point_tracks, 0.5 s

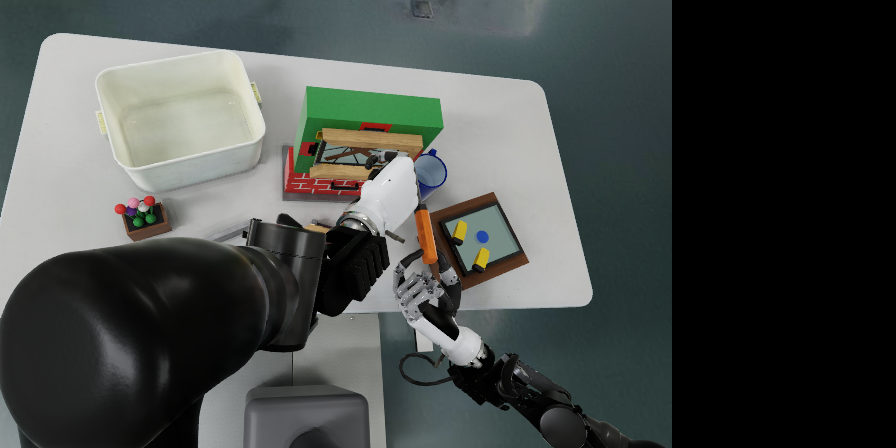R 134 40 580, 1 -98 17, -99 -3 -12, 17, tips -63 125 174, -72 165 192, -67 123 143, -86 121 132, -107 126 124. L 55 -45 619, -20 -6 98, 90 -41 15, 31, tips 31 112 191, 33 179 200, 40 128 150, 61 130 141, 82 136 135. Camera 748, 20 -31 -93
0: (432.1, 337.7, 0.559)
1: (441.6, 251.8, 0.583)
2: (416.6, 251.3, 0.578)
3: (-0.063, 0.125, 0.174)
4: (-0.072, 0.165, 0.192)
5: (-0.067, 0.123, 0.143)
6: (-0.086, 0.121, 0.132)
7: (-0.107, 0.126, 0.124)
10: (399.1, 194.2, 0.502)
11: (386.4, 188.3, 0.623)
12: (357.1, 201.6, 0.615)
13: (0.031, 0.112, 0.191)
14: (0.033, 0.179, 0.200)
15: (0.040, 0.128, 0.150)
16: (0.061, 0.130, 0.141)
17: (0.082, 0.136, 0.135)

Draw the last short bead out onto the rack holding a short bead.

0: (432.0, 337.9, 0.560)
1: (435.8, 251.9, 0.582)
2: (422.4, 251.6, 0.579)
4: (-0.072, 0.165, 0.191)
10: (431.0, 198.7, 0.495)
11: (413.8, 171.3, 0.608)
12: (378.2, 178.3, 0.599)
13: (0.031, 0.113, 0.191)
